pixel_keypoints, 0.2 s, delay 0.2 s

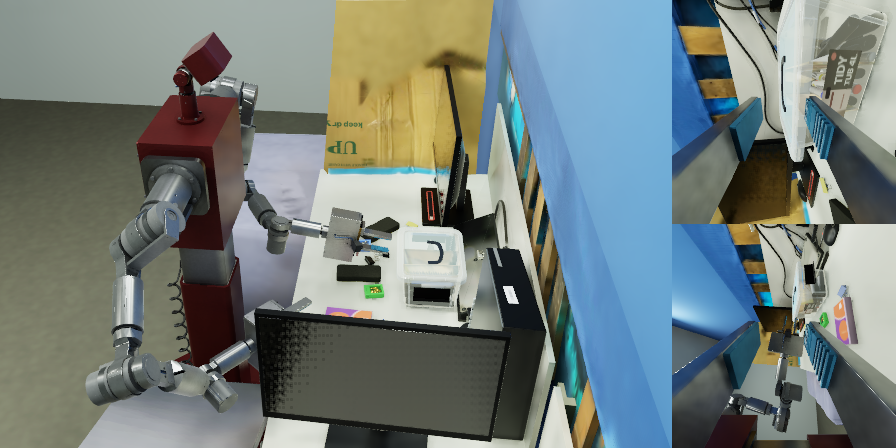R -74 207 1705, 71 -40 58, 0 82 57, 40. L 137 54 1990, 98 19 3, -17 81 57, 39. Camera 1314, 0 -83 -56

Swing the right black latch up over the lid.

R431665500469613499470645501 L506515499546541501551513498
